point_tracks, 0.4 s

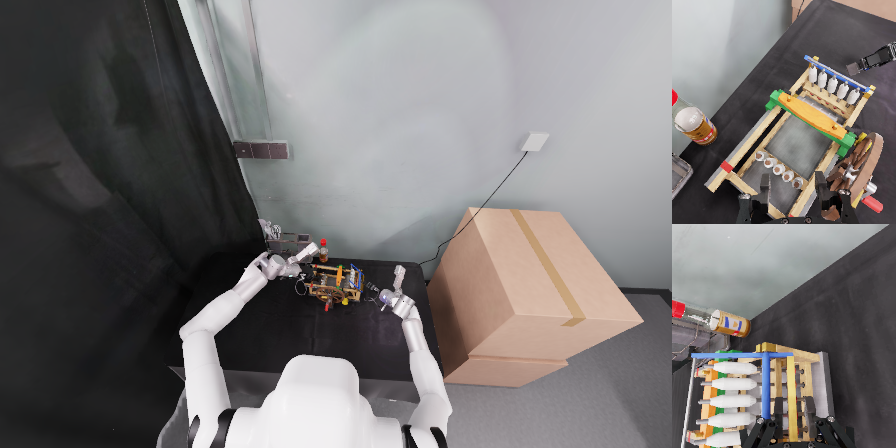R 148 290 1264, -47 -15 87, 67 58 46, 20. L -89 226 1209, 61 22 76, 50 63 -59, 44. Camera 1213, 3 -69 -73
0: (382.3, 293.7, 1.159)
1: (364.2, 282.2, 1.254)
2: (369.3, 286.2, 1.273)
10: (297.7, 270.8, 1.119)
11: (319.8, 278.3, 1.190)
12: (313.5, 268.0, 1.228)

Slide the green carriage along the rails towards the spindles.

0: (390.9, 299.7, 1.104)
1: (369.6, 285.9, 1.194)
2: (378.1, 292.4, 1.224)
10: (297.6, 270.2, 1.117)
11: (319.8, 277.7, 1.188)
12: (313.4, 267.2, 1.226)
